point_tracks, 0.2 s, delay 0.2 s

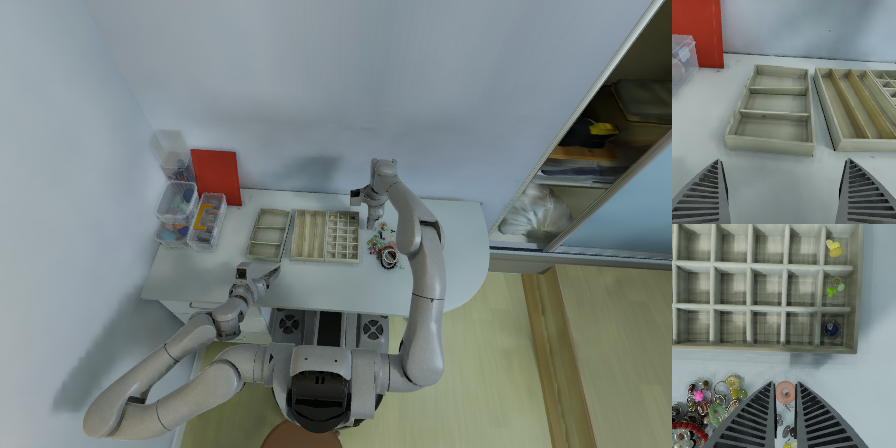R 135 5 1409, -5 54 84, 4 -84 55, 19. L -270 161 1266, 8 -31 95, 100 2 -8, 119. Camera 1220, 1 -55 -84
0: (373.6, 207.8, 1.309)
1: (369.6, 229.3, 1.399)
2: (369.4, 221.1, 1.420)
10: (251.4, 283.9, 1.152)
11: (280.6, 269.0, 1.260)
12: (243.1, 267.7, 1.271)

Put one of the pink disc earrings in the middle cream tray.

0: (374.1, 204.1, 1.290)
1: (370.5, 225.7, 1.381)
2: (369.1, 218.2, 1.401)
